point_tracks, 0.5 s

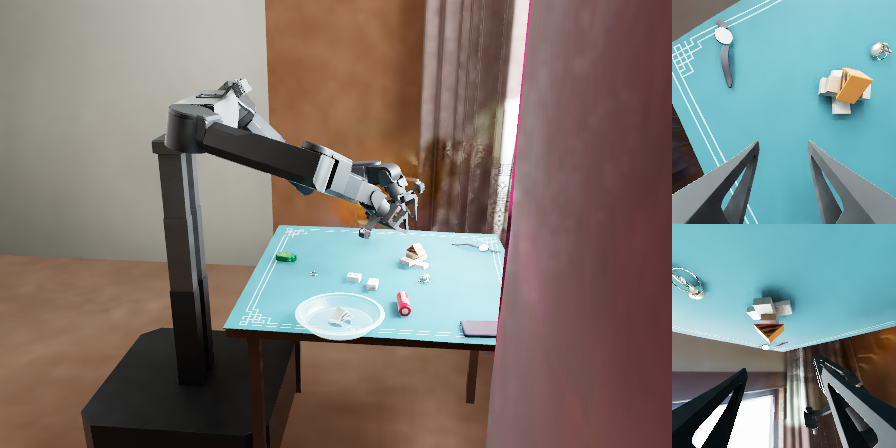R 184 6 1960, 53 55 65, -62 -27 74, 84. L 245 -13 2124, 40 92 1, -61 27 -74, 55. Camera 816, 0 -94 -34
0: (376.5, 203.9, 1.882)
1: (407.4, 230.6, 1.921)
2: (384.1, 221.4, 1.998)
10: (394.9, 187.3, 2.123)
11: (403.1, 223.3, 2.096)
12: (414.9, 217.2, 2.152)

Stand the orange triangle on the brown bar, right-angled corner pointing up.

0: (375.2, 205.5, 1.882)
1: (406.1, 232.4, 1.920)
2: (382.6, 223.3, 1.998)
10: (394.9, 187.3, 2.123)
11: (403.1, 223.3, 2.096)
12: (415.0, 217.1, 2.152)
